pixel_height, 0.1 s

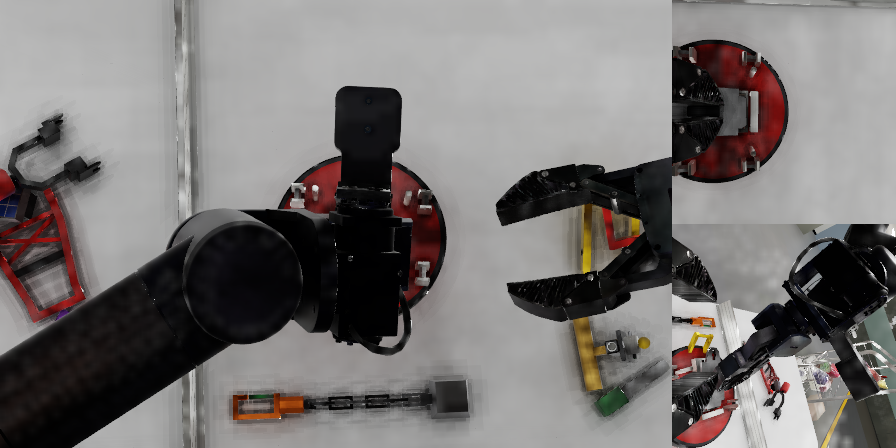R 143 859 200, -94 31 -14, -5 28 96, 65. L 22 954 241, 3 94 34, 100 -1 -6, 10. Camera 1071, 0 97 25, 100 0 0

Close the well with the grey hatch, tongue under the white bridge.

R512253212500500500501 L360231113501499501490
